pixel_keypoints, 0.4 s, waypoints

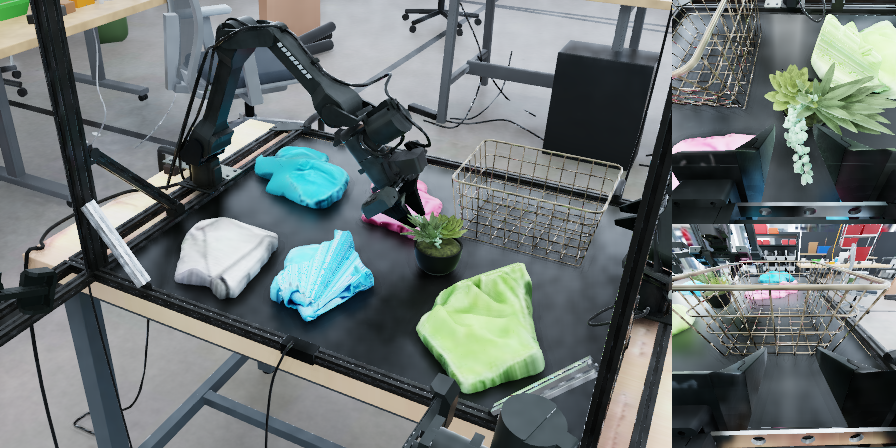R 547 -16 1368, -82 10 56, 46 -44 77, 55. L 147 -13 1334, 59 79 18, -40 48 -78, 44. Camera 747, 0 -86 -51

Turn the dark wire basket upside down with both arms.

R852477500783502498789474502 L529381502561471494572450500
